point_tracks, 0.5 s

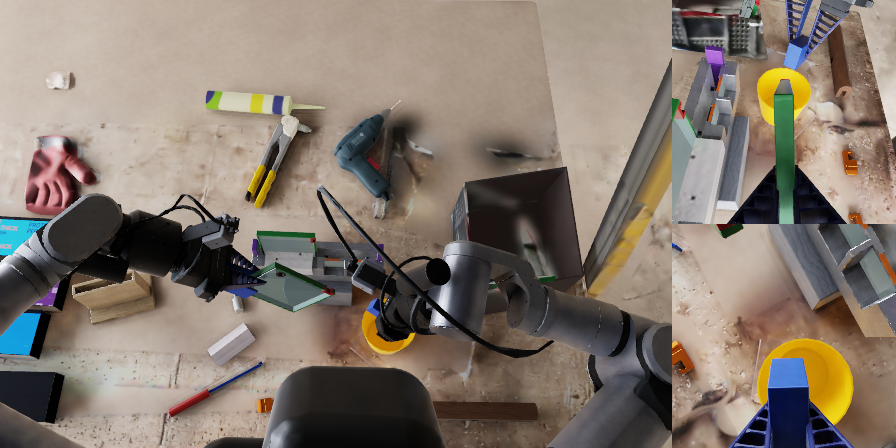R 86 157 992, -35 23 91, 49 -78 38, 20. L -125 90 927, 84 29 46, 1 83 -55, 10. Camera 1173, -1 -41 -91
0: (416.2, 305.6, 0.883)
1: (378.7, 321.3, 0.984)
2: (389.1, 302.5, 0.999)
10: (192.5, 259.1, 0.872)
11: (260.7, 286.3, 0.919)
12: (261.9, 270.3, 0.935)

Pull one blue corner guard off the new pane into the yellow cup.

0: (414.7, 320.0, 0.976)
1: (392.1, 331.9, 1.085)
2: (397.1, 323.3, 1.092)
10: (192.5, 259.0, 0.872)
11: (260.9, 283.6, 0.921)
12: (261.7, 272.9, 0.932)
